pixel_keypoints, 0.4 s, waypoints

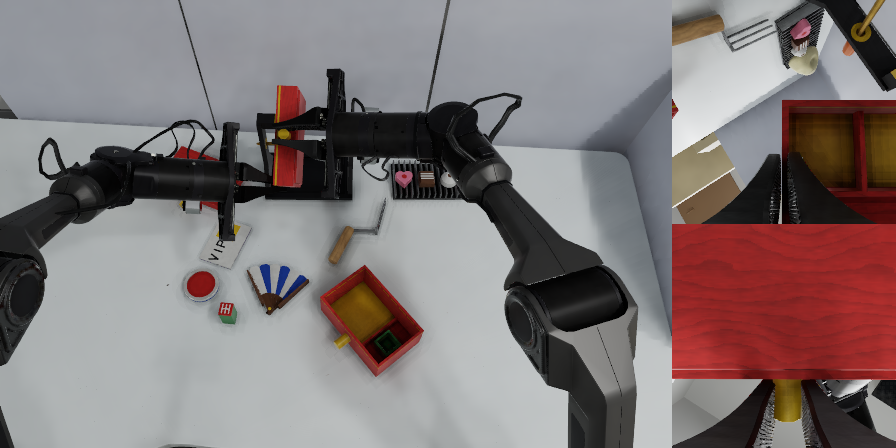R -71 -120 730, -95 -6 31, -5 100 5, 14. L -86 -57 798, 89 2 45, 5 -100 -5, 3. Camera 827, 0 -50 -87

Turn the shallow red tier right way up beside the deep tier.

R534369500449336500447398501 L360435499442432501441451500
